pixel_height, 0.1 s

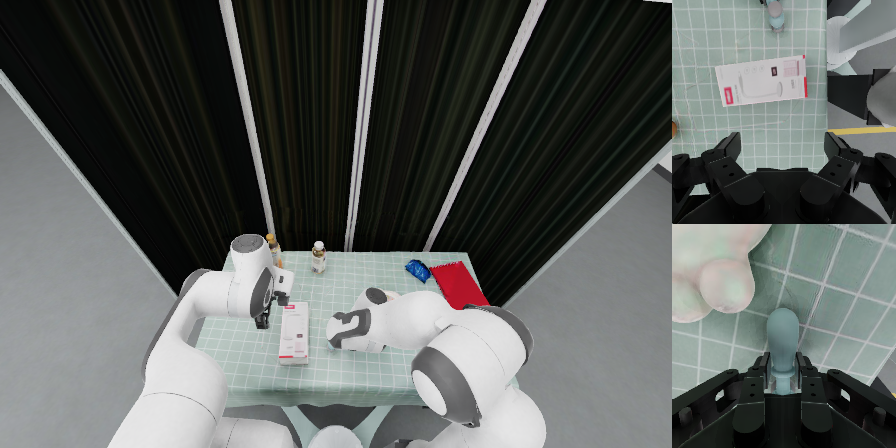R 76 1067 393, -22 97 -5, 22 0 -98, 24. L -177 806 383, 1 100 -2, -6 -1 -100, 85. Camera 1108, 2 73 68, 100 -3 0

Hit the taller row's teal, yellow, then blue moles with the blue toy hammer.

R347340040500500500476
